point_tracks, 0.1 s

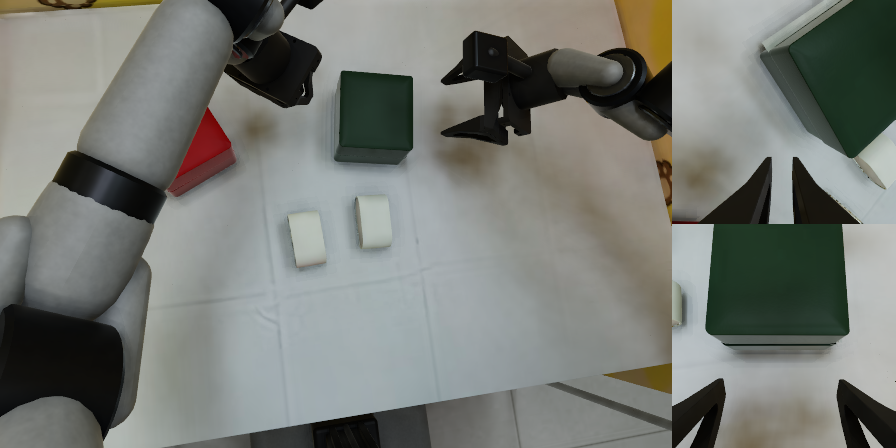R 151 -155 577, -71 7 70, 3 -99 14, 69. L -43 -163 549, 34 14 93, 79 49 -36, 12. Camera 627, 13 -14 -98
0: (546.2, 78.3, 0.493)
1: (450.9, 138.8, 0.571)
2: (450.6, 74.2, 0.583)
10: (252.0, 43.6, 0.437)
11: (311.5, 98.6, 0.543)
12: (292.0, 88.9, 0.555)

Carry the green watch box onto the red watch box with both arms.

0: (544.9, 79.8, 0.495)
1: (450.3, 141.0, 0.572)
2: (449.3, 75.9, 0.585)
10: (257.5, 50.7, 0.444)
11: (316.3, 103.0, 0.549)
12: (296.9, 94.1, 0.561)
